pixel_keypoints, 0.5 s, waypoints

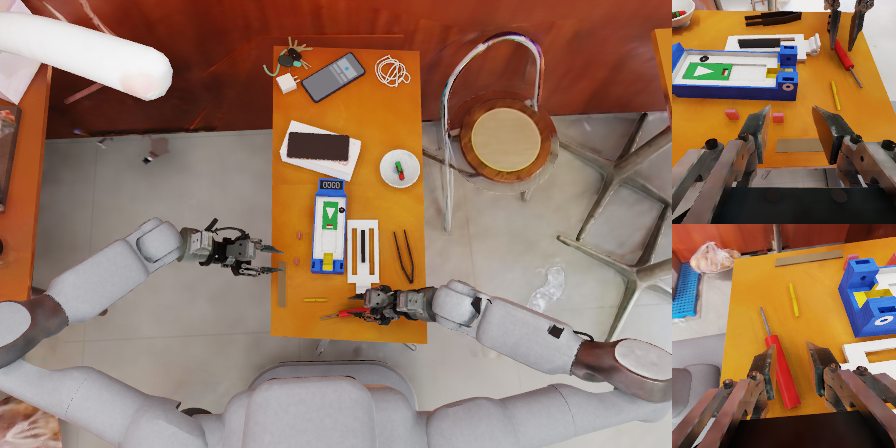R 37 199 1348, -71 11 69, 5 -98 21, 31. L -135 89 1322, 81 17 56, -2 97 -26, 39. Camera 1391, 0 -25 -97

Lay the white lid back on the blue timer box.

R552628485513628492522595492 L398545499443576499444535500
